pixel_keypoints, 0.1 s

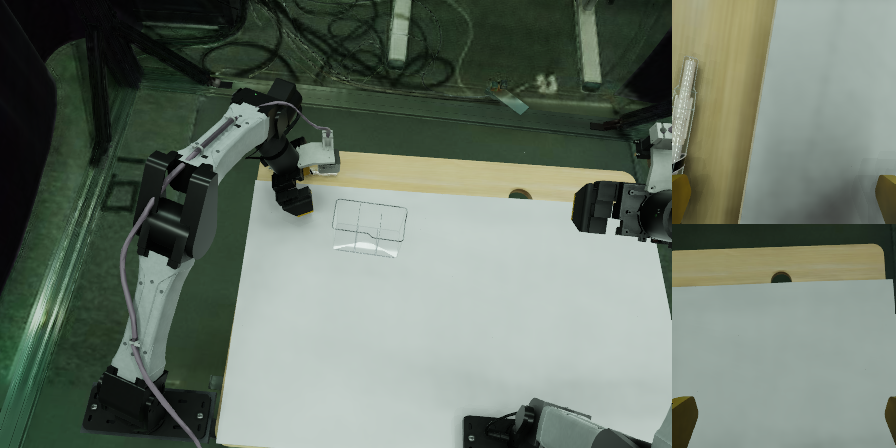R 379 -17 673, 5 -9 99, 100 9 -4, 94. L -60 -72 1038, 39 51 77, 10 81 -58, 93. Camera 923, 1 -42 -91

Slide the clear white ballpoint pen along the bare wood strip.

R844491500 L440382508471470507467403509
